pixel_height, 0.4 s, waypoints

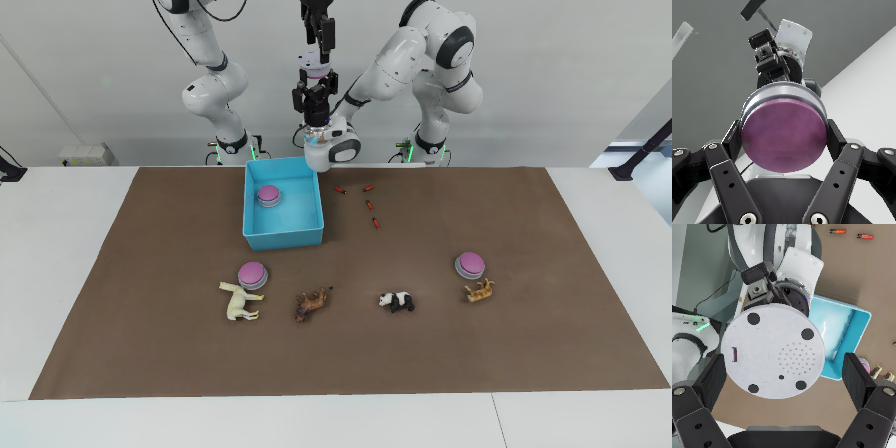R -37 386 783, -1 100 6, 38 6 -92, 87. L -44 419 791, 0 -100 1, 70 0 71, 79. Camera 891, 2 81 58, 100 -2 0

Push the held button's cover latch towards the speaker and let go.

R317053505500500501501 L316062479500491500460
